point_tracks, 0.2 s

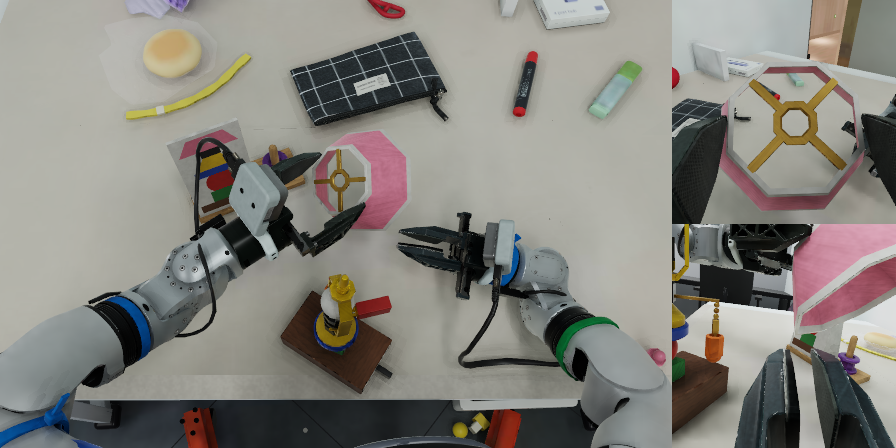R 84 20 628, -96 -23 -13, 19 -95 25, 15. L -3 -43 574, 81 -53 25, 59 71 -38, 75. Camera 671, 0 -44 -90
0: (502.0, 263.2, 0.644)
1: (405.4, 255.1, 0.623)
2: (410.0, 226.8, 0.632)
10: (238.4, 245.0, 0.544)
11: (360.4, 215.5, 0.556)
12: (308.3, 154.9, 0.593)

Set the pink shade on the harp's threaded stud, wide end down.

0: (502.0, 263.4, 0.644)
1: (405.3, 255.5, 0.623)
2: (410.0, 226.7, 0.632)
10: (238.6, 245.0, 0.544)
11: (348.9, 202.0, 0.564)
12: (319.2, 167.3, 0.585)
